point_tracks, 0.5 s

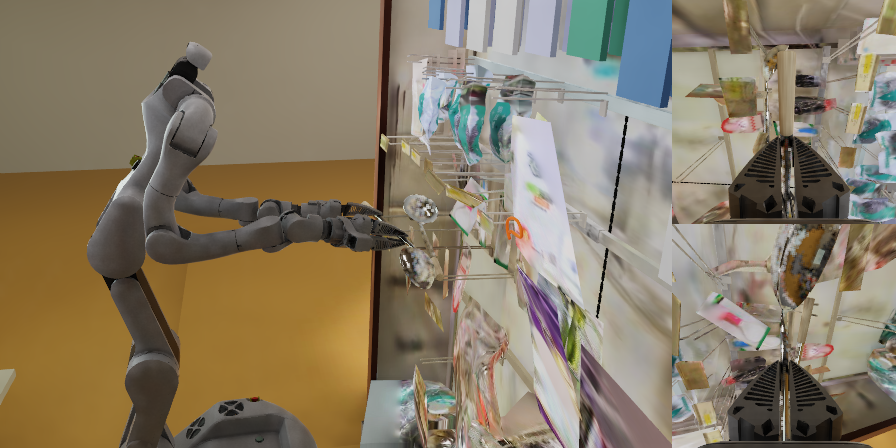R 189 41 1856, 89 10 45, -24 94 26, 15. L 128 -19 2018, 100 5 0, 5 -94 -33, 21. Base. Camera 816, 0 -94 -34
0: (365.6, 234.3, 1.803)
1: (403.7, 232.6, 1.852)
2: (400.5, 243.9, 1.861)
10: (338.8, 215.8, 2.018)
11: (377.8, 211.6, 2.011)
12: (376.9, 224.0, 2.025)
base: (0.000, 0.000, 0.000)

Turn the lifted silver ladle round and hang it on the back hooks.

0: (357.0, 235.1, 1.799)
1: (394.6, 235.8, 1.850)
2: (392.8, 242.3, 1.855)
10: (331.2, 216.4, 2.015)
11: (370.1, 215.4, 2.011)
12: (369.7, 221.5, 2.018)
